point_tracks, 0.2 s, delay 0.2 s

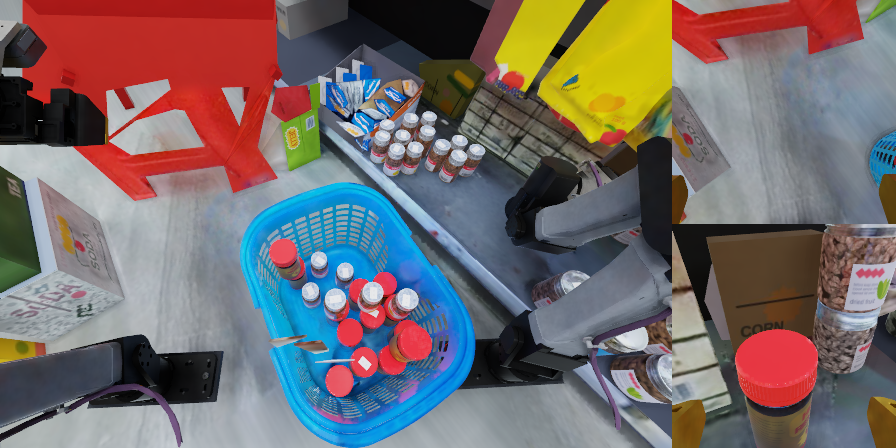R 525 -55 584, 94 -16 32, 30 83 -47, 80. L -360 -116 354, -4 2 100, 100 -1 4, 93. Camera 694, 2 -49 -87
0: (542.9, 206.1, 0.546)
1: (565.9, 180.7, 0.607)
2: (599.5, 217.7, 0.561)
10: (-80.0, 84.9, 0.234)
11: (102.4, 134.2, 0.356)
12: (11.6, 133.7, 0.352)

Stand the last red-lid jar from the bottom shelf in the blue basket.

0: (554.5, 202.8, 0.561)
1: (574.2, 177.9, 0.625)
2: (608.7, 213.1, 0.578)
10: (-80.5, 84.9, 0.234)
11: (102.1, 134.2, 0.356)
12: (11.3, 133.8, 0.352)
